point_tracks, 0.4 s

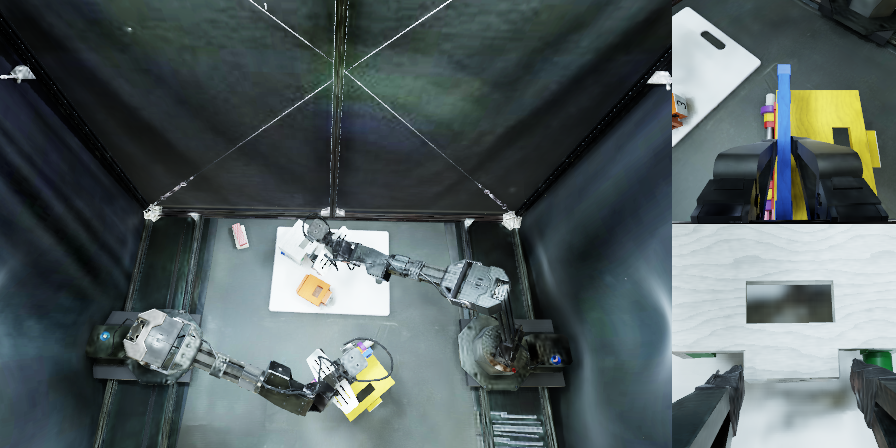R -62 76 1254, -57 -3 82, 56 -74 36, 47. L 32 362 1043, 46 0 89, 62 72 -32, 10. Camera 1254, 3 -42 -91
0: (338.4, 252.8, 1.156)
1: (308.8, 258.0, 1.242)
2: (321.8, 240.9, 1.267)
10: (325.3, 385.3, 0.936)
11: (352.4, 373.8, 1.038)
12: (344.9, 363.8, 1.048)

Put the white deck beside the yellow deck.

0: (337.6, 253.5, 1.154)
1: (308.3, 258.3, 1.241)
2: (321.1, 241.5, 1.265)
10: (325.4, 385.2, 0.937)
11: (351.3, 372.0, 1.040)
12: (346.3, 365.4, 1.046)
